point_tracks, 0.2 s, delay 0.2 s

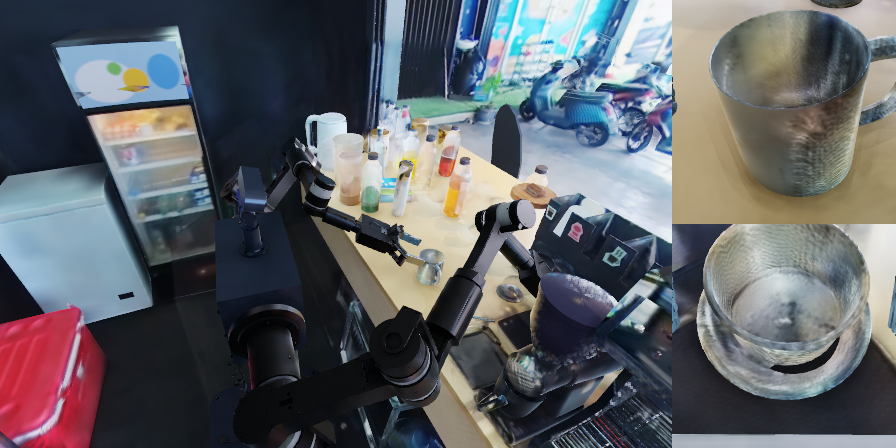R 575 228 829, 71 67 21, -30 57 -77, 79. L 252 85 1025, 91 37 17, -8 58 -81, 82. Base. Camera 753, 0 -81 -58
0: (547.7, 287.9, 0.804)
1: (572.3, 304.2, 0.867)
2: (581.8, 336.5, 0.791)
10: (385.2, 238.1, 1.004)
11: (423.4, 264.7, 0.983)
12: (419.3, 242.0, 1.066)
base: (0.000, 0.000, 0.000)

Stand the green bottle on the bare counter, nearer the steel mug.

0: (526.9, 276.8, 0.807)
1: (549.2, 295.4, 0.876)
2: (556.6, 326.8, 0.798)
10: (377.2, 206.0, 0.984)
11: (415.2, 232.7, 0.979)
12: (407.3, 212.5, 1.065)
